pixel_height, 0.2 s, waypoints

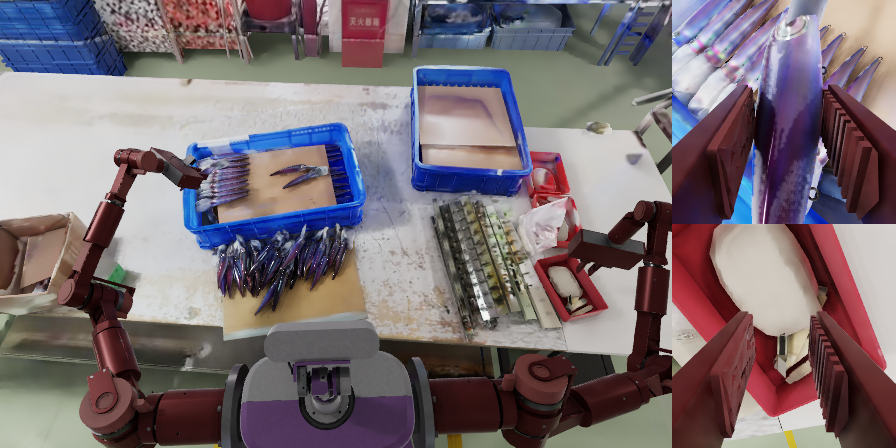R 724 1099 581, 1 100 0, 96 -1 -29, 24. L -470 1013 908, 37 78 50, 76 6 -65, 28. Camera 1221, -2 82 57, 100 2 0

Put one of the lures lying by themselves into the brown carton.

R585270122500500500499 L167180204497481498472
